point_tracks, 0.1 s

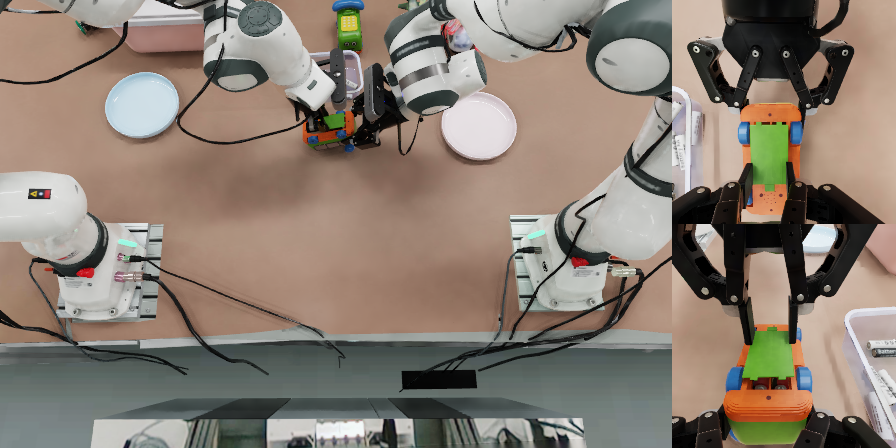R 23 -228 1083, -73 19 66, -1 -96 28, 61. L -29 -240 1041, 27 24 93, 3 96 -26, 34. Camera 1030, -1 -28 -96
0: (384.9, 112.0, 1.004)
1: (345.6, 145.1, 1.072)
2: (345.1, 114.9, 1.094)
10: (306.1, 94.2, 0.929)
11: (323.7, 131.4, 1.034)
12: (323.1, 110.2, 1.048)

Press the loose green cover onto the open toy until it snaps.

0: (384.9, 112.0, 1.004)
1: (345.5, 137.6, 1.077)
2: (345.3, 122.2, 1.089)
10: (307.0, 94.2, 0.931)
11: (324.6, 125.0, 1.040)
12: (324.4, 117.3, 1.045)
